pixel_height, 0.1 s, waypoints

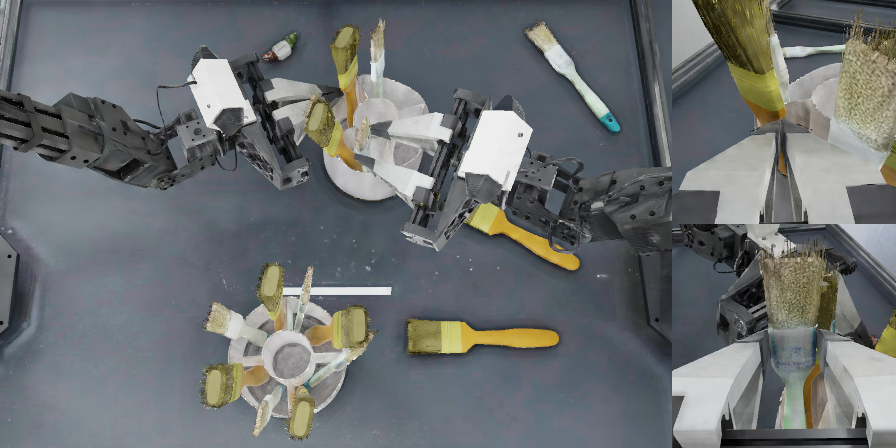R 37 638 266, -90 21 39, 37 -14 92, 25. L -10 712 352, 90 12 42, 42 -1 -91, 0. Camera 822, 0 96 28, 100 0 0

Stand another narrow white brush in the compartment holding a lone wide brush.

R377150166500501498475 L318116084497501508500
